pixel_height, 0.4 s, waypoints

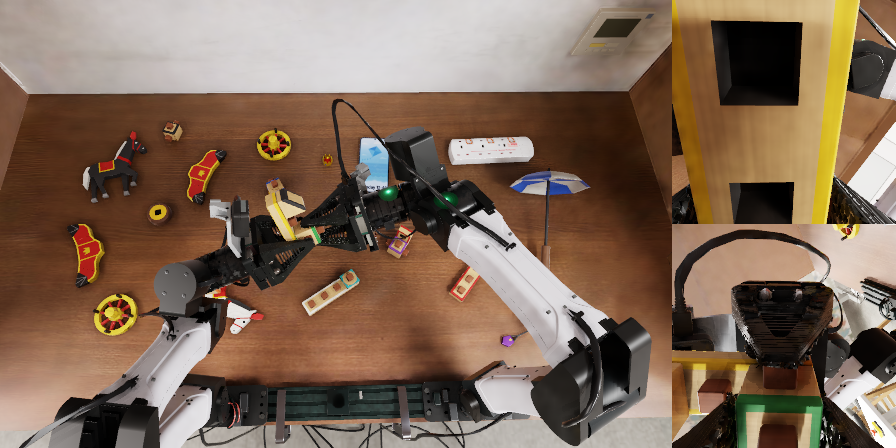R -28 570 233, -94 26 -22, 33 84 -43, 31. L -42 573 228, 92 -19 34, 20 -51 -84, 53. Camera 860, 1 92 39, 100 -1 0

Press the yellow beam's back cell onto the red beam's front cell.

R313231289500500499469 L304234287500500500532
